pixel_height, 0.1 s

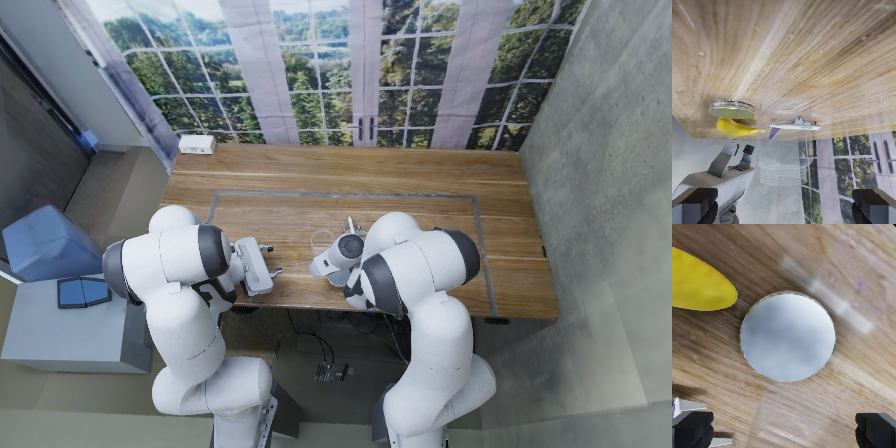R -18 1154 552, -16 94 30, -88 0 -48, 78. L -224 1120 543, 88 26 40, -42 0 91, 76. Camera 1235, -1 86 52, 100 2 0

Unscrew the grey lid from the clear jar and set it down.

done
